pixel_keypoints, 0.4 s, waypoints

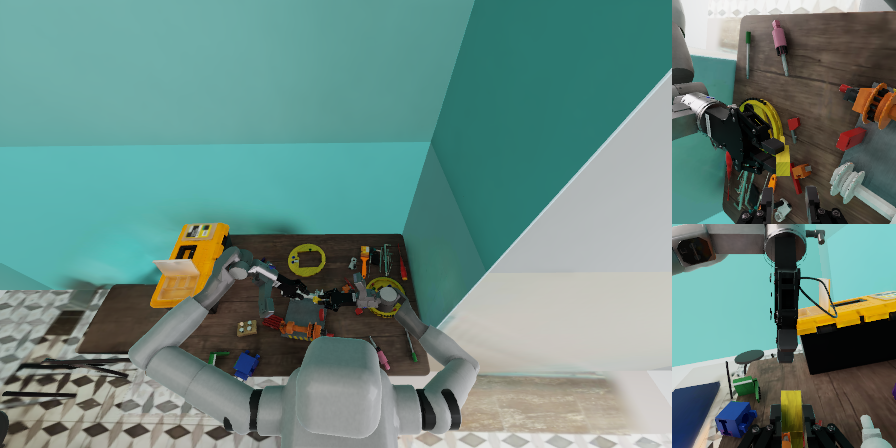R -60 294 979, -100 1 -3, -3 -63 78, 17. L -122 265 950, 70 54 47, -71 58 40, 27. Camera 1192, -1 -64 -77

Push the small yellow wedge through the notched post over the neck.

R515612500485616507485610494 L443583499466606497472601501
